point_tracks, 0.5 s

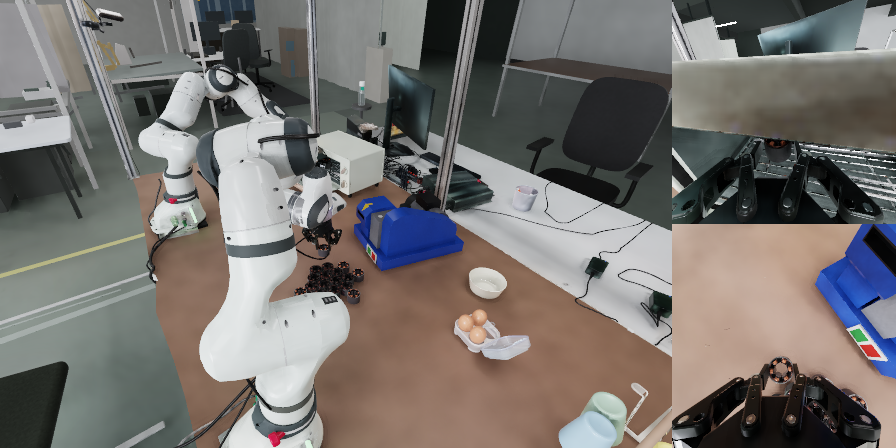R -45 83 1289, 5 65 76, 99 9 -14, 43. L -52 -325 1884, 59 -16 79, 78 35 -51, 56. Camera 853, 0 -83 -55
0: (321.0, 225.6, 1.198)
1: (315.1, 245.9, 1.294)
2: (332.2, 247.7, 1.285)
10: (311.7, 163.6, 1.789)
11: (331.8, 164.9, 1.864)
12: (320.8, 161.2, 1.904)

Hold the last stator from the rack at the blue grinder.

0: (322.3, 234.3, 1.199)
1: (321.8, 254.4, 1.292)
2: (328.0, 255.2, 1.288)
10: (311.6, 163.3, 1.788)
11: (331.7, 164.5, 1.862)
12: (320.8, 160.8, 1.902)
